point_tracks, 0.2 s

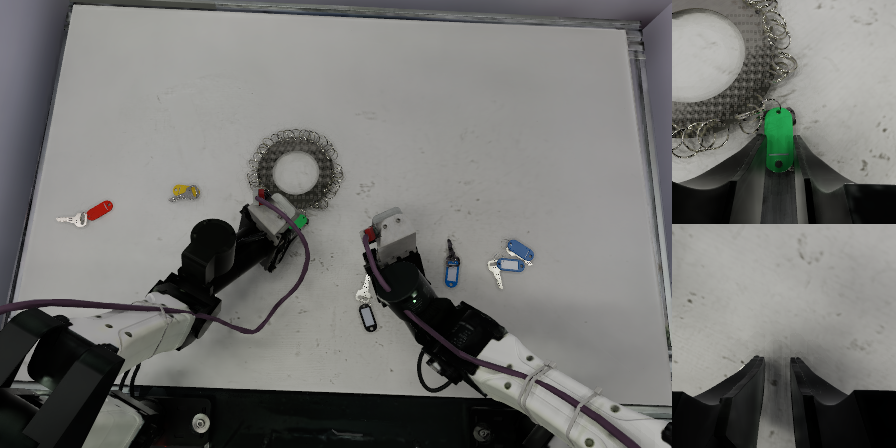R 79 66 738, -30 -50 81, 91 -40 9, 18. L -79 4 761, 65 -50 57, 70 69 -20, 21. Camera 767, 1 -22 -97
0: (414.5, 310.2, 0.640)
1: (372.8, 267.7, 0.736)
2: (393.0, 258.5, 0.739)
10: (236.8, 264.4, 0.693)
11: (298.8, 234.4, 0.757)
12: (282.7, 218.2, 0.765)

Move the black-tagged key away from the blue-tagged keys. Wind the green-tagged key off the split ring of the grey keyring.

0: (425.7, 287.0, 0.654)
1: (373.8, 239.2, 0.724)
2: (393.0, 228.0, 0.729)
10: (244.5, 243.9, 0.679)
11: (310.3, 213.7, 0.728)
12: (303.4, 204.3, 0.732)
